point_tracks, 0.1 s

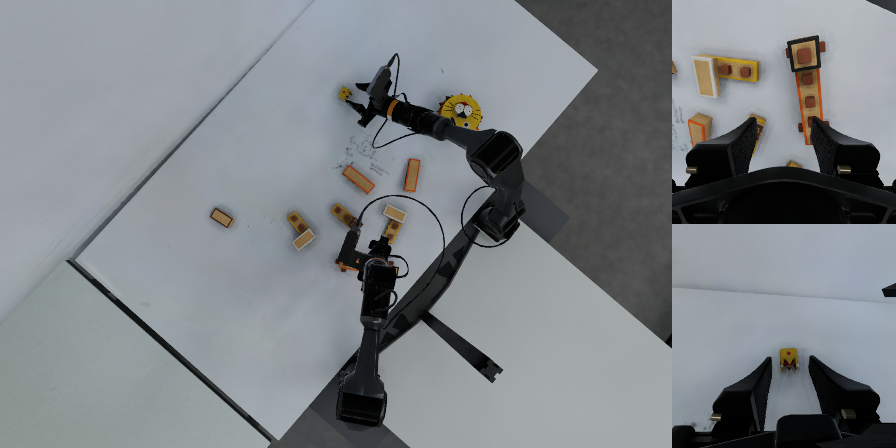R 52 -358 1300, -74 -42 52, 51 -86 4, 47. L 94 90 1211, 2 -10 99, -35 93 10, 55. Camera 1340, 0 -4 -100
0: (389.6, 107.8, 1.238)
1: (348.6, 105.3, 1.299)
2: (361.1, 84.7, 1.301)
10: (375.7, 268.0, 1.092)
11: (367.3, 272.3, 1.215)
12: (377.7, 245.3, 1.207)

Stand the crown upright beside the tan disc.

0: (388.4, 107.6, 1.238)
1: (347.2, 105.3, 1.298)
2: (359.8, 84.5, 1.301)
10: (372.4, 273.0, 1.108)
11: (366.6, 281.7, 1.228)
12: (372.7, 253.1, 1.227)
